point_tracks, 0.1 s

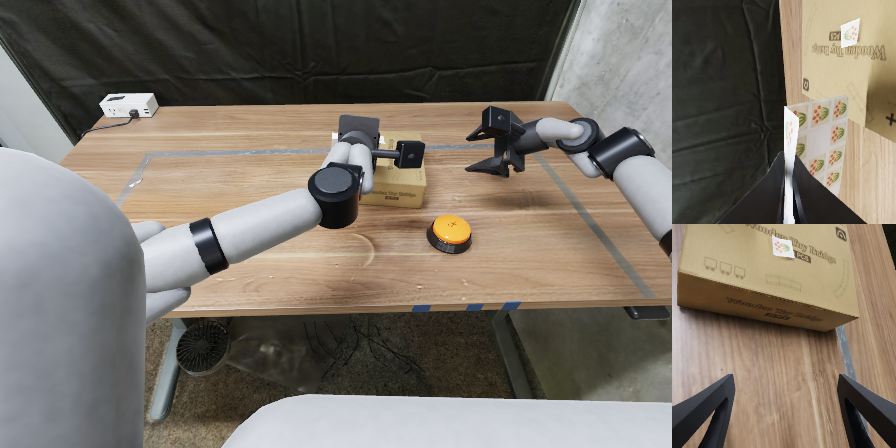R 281 -146 688, -64 9 76, 12 -97 22, 66. L 54 -165 631, 22 -43 87, -7 89 46, 3. Base. Camera 507, 0 -69 -72
0: (535.3, 136.3, 0.597)
1: (471.1, 172.7, 0.679)
2: (472.3, 134.5, 0.698)
10: (353.3, 152.6, 0.526)
11: (363.7, 143.2, 0.636)
12: (365.0, 131.0, 0.626)
base: (0.000, 0.000, 0.000)

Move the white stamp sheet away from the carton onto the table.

0: (535.4, 136.3, 0.597)
1: (471.1, 172.6, 0.679)
2: (472.4, 134.5, 0.698)
10: (343.5, 155.5, 0.528)
11: (355.7, 145.5, 0.638)
12: (356.7, 134.9, 0.629)
base: (0.000, 0.000, 0.001)
